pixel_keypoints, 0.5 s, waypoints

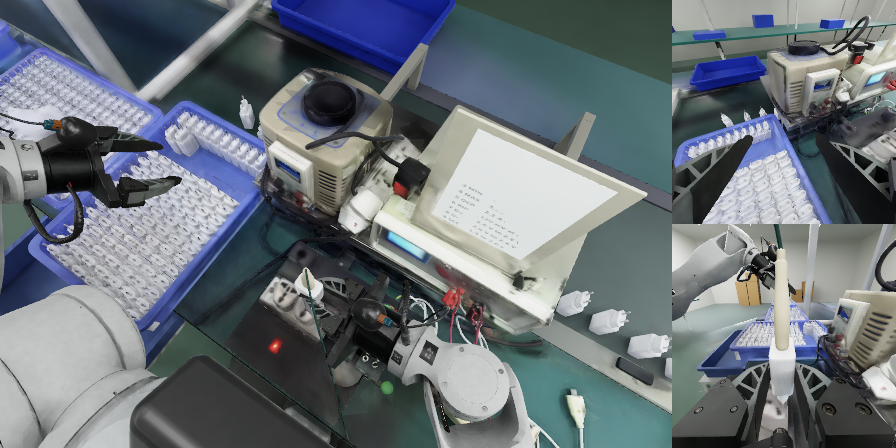R -44 99 553, -81 -37 46, 55 -75 35, 24. L -281 -101 585, 67 -17 72, 57 75 -34, 82. Camera 763, 0 -42 -91

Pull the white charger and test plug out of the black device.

R510612476440540415449526407
